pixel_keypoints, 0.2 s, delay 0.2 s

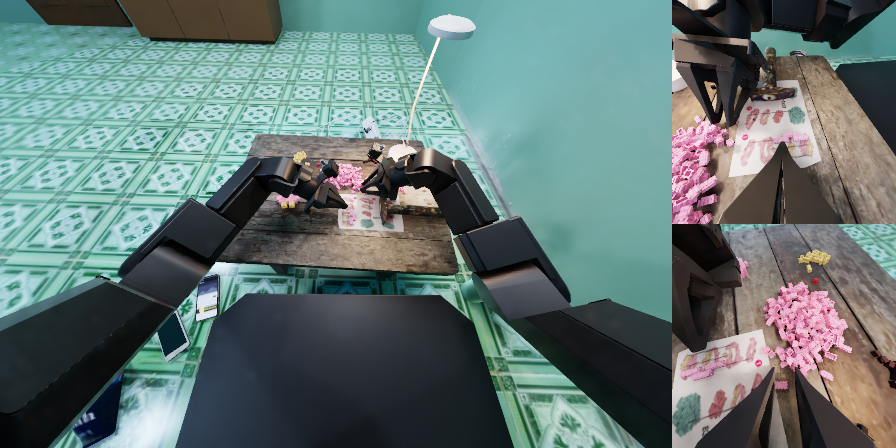R 86 -108 548, -71 13 69, 31 -82 48, 22. L 19 -48 497, 85 38 36, -16 85 -51, 0. Base. Camera 439, 1 -50 -86

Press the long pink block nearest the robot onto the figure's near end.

R567429511526453512530440504 L466442500507477500508468500 B500500500
